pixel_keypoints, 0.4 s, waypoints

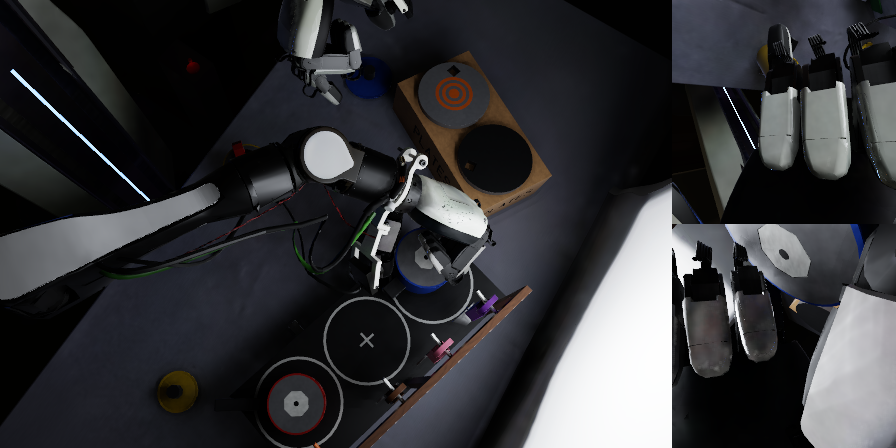R 116 60 728, -2 27 96, -100 2 -3, 78, tips 41 122 72, 44 17 78, 22 74 7, 36 73 -8, 46 74 -26. L 33 -215 721, 21 1 98, -56 82 11, 90, tips 43 -126 68, 42 -8 73, 24 -71 8, 36 -69 -6, 50 -67 -21. Camera 833, 0 -28 -96

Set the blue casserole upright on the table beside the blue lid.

R612533465615566469572567472t500500500 L508207500501311501550200500t500500500i500500500
